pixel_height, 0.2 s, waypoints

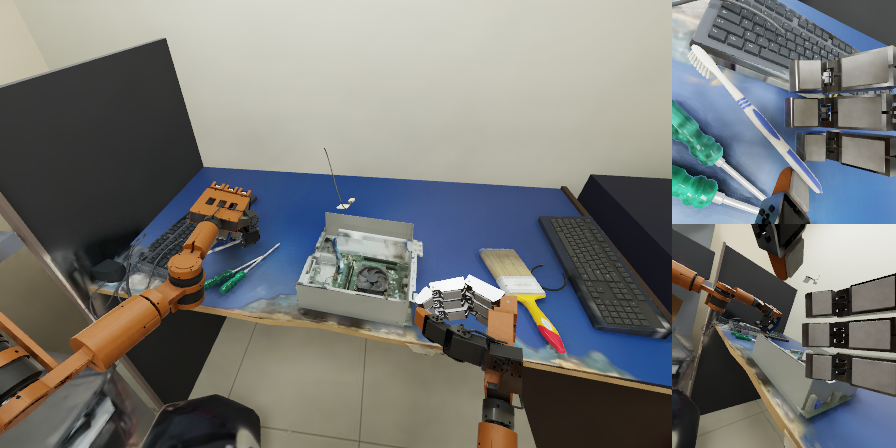R 148 471 348, -95 11 28, -29 -64 -71, 35, tips -132 -56 129, -135 -96 128, -111 -122 126, -90 -148 113. L -287 623 707, -13 97 -19, -71 4 70, 11, tips -136 68 120, -117 89 116, -83 104 113, -61 129 102. Base. Camera 679, 0 62 78, 100 1 0

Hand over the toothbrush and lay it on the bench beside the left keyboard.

R422310209500500500499t500500500i499499500r499499500 L243243048501503495499t500500500i499501500
